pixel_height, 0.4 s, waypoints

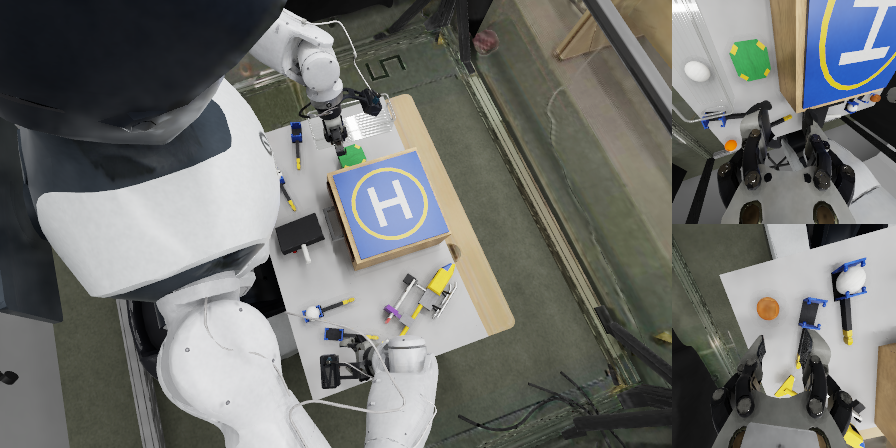R 31 994 -69, -47 89 0, -8 -5 100, 50. L 7 882 454, 19 94 -29, 22 -33 -92, 41. Camera 1072, 0 96 27, 100 0 0

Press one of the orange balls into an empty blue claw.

R344367066494501504501 L339145190500500500499
